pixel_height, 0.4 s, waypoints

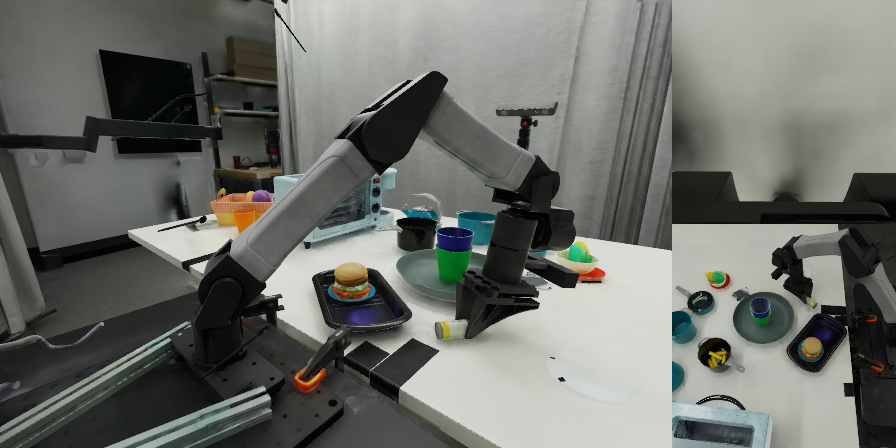R 201 310 478, -17 99 -3, 19 0 -98, 26. Camera 327, -1 26 97, 100 3 0

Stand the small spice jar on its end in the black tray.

R466312042509493490494
